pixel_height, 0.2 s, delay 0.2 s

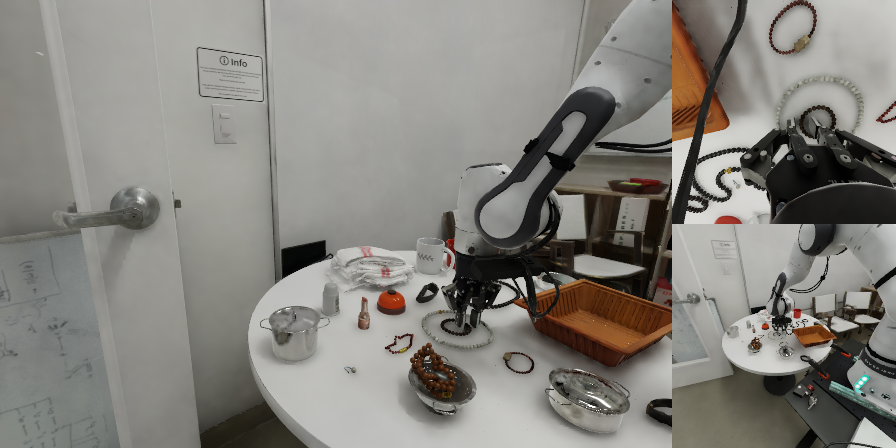R 291 390 668, 0 100 0, -97 0 -23, 26. Camera 403, 0 25 97, 100 -1 0

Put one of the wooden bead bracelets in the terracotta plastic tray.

R467322014500500500474
